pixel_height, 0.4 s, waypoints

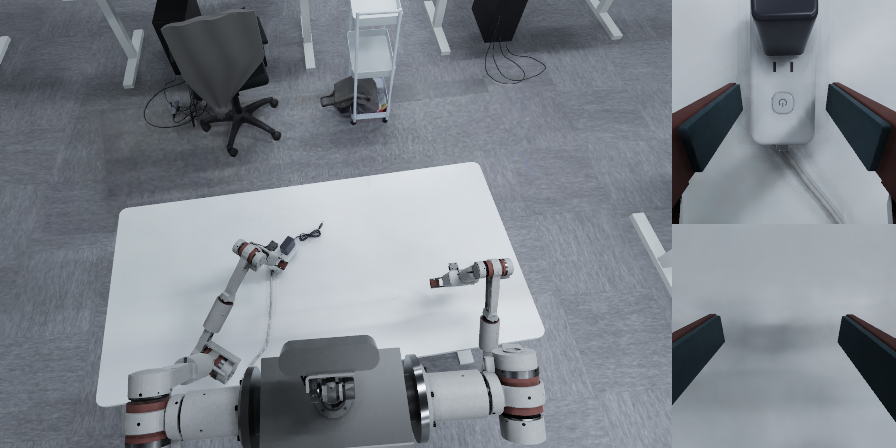R 346 1323 496, -4 97 24, 99 2 10, 78. L -239 1365 612, 20 94 29, 83 -1 -55, 61. Camera 1409, -2 87 49, 100 2 0

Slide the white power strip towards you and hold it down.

R446284086500500500500 L279261025499501500501
